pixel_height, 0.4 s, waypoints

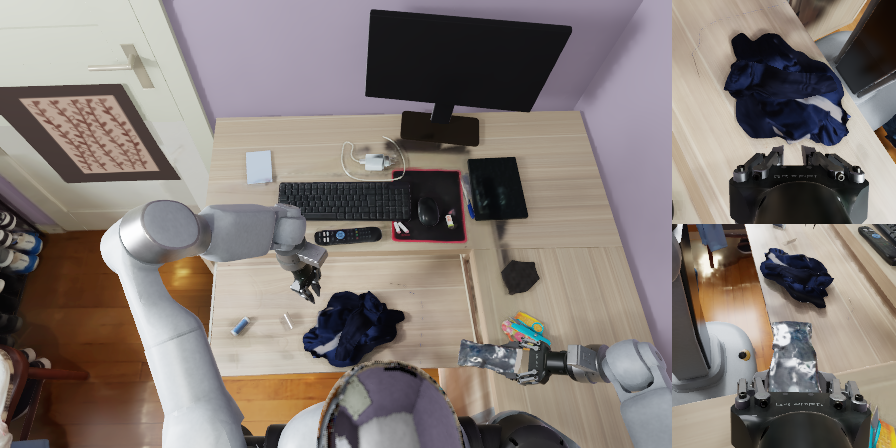R 382 1173 230, -61 77 20, 23 -8 97, 61. L -69 1206 397, 21 95 -23, -48 -10 -87, 23. Camera 1314, -1 89 46, 100 1 0

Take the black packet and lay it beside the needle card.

R538386124500529516493 L296300088496540511499
